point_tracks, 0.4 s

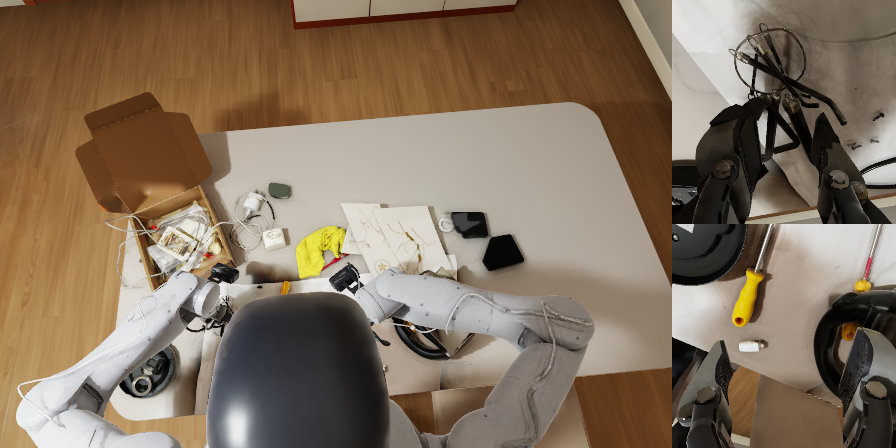R 90 225 1082, -4 35 94, 78 -58 25, 80. L -315 256 1179, 1 42 91, 93 33 -17, 31. Camera 1225, -2 -41 -91
0: (378.1, 305.5, 0.970)
1: (356.8, 326.3, 1.070)
2: (386.9, 301.3, 1.095)
10: (208.8, 306.9, 1.070)
11: (229.3, 321.1, 1.175)
12: (212.9, 314.3, 1.183)

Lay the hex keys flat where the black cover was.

0: (378.0, 305.5, 0.970)
1: (356.7, 326.4, 1.070)
2: (386.8, 301.3, 1.094)
10: (235.7, 279.0, 1.115)
11: (248.8, 292.8, 1.222)
12: (242.4, 290.6, 1.225)
